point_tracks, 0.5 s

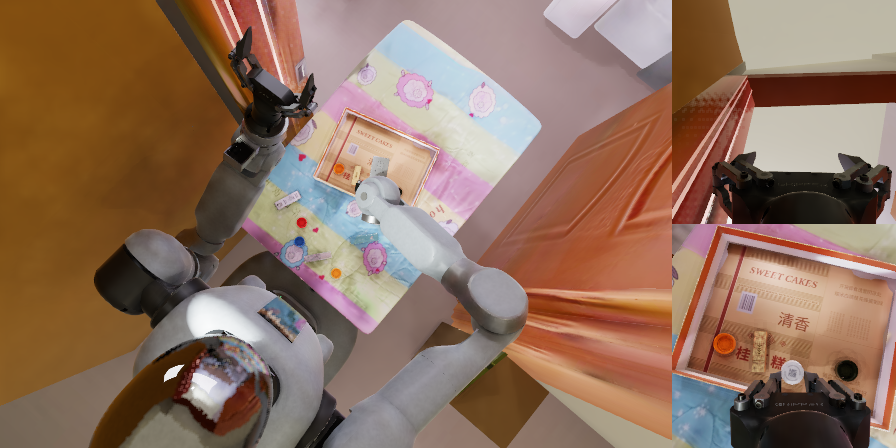R 100 -105 1301, 4 -15 99, 98 18 -1, 28. L -75 -232 609, 25 -28 -93, 80 60 4, 102. Camera 1329, 1 -10 -99
0: (372.8, 190.6, 1.183)
1: (362.8, 185.8, 1.301)
2: (379.2, 188.7, 1.301)
10: (269.4, 98.8, 0.720)
11: (316.5, 78.8, 0.611)
12: (243.2, 23.2, 0.606)

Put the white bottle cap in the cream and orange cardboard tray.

0: (372.1, 191.4, 1.206)
1: (360.2, 186.1, 1.325)
2: (380.6, 190.0, 1.325)
10: (269.3, 98.8, 0.720)
11: (316.5, 78.9, 0.611)
12: (243.2, 23.2, 0.606)
